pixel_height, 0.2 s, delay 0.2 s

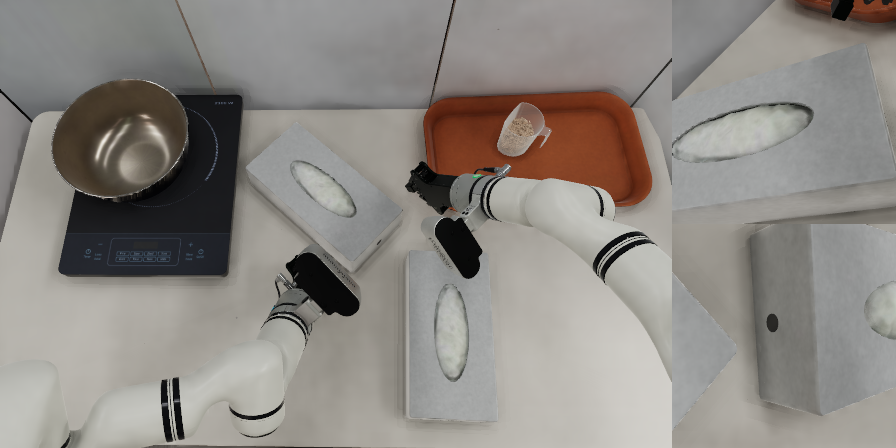R 105 781 376, -44 77 47, -56 -64 53, 0. L -50 801 243, 15 76 64, 65 41 -64, 0. Camera 858, -3 93 37, 100 3 0

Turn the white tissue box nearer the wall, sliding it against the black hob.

R411188073500501501500 L317268057500499500500
